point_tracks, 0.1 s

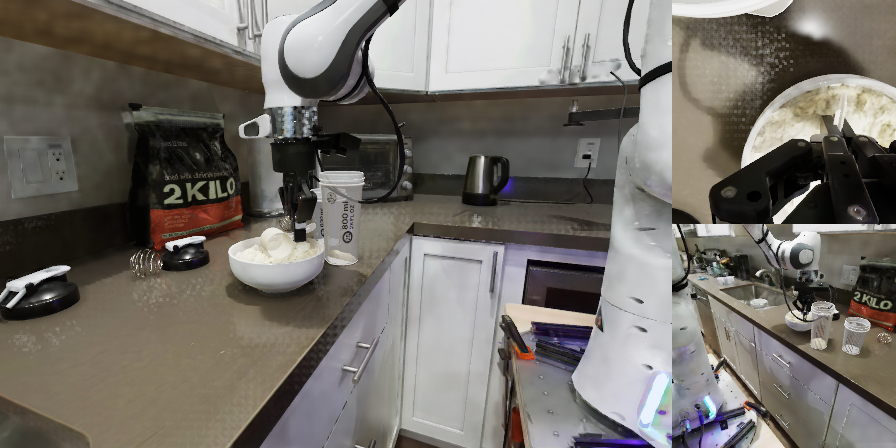R -67 19 625, 4 97 24, 45 20 -87, 4. Camera 245, 0 -97 -23
0: (294.8, 167.6, 0.596)
1: (296.8, 233.2, 0.635)
2: (301.5, 236.2, 0.614)

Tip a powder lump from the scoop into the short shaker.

0: (296.1, 174.7, 0.598)
1: (297.9, 239.8, 0.637)
2: (301.8, 242.6, 0.619)
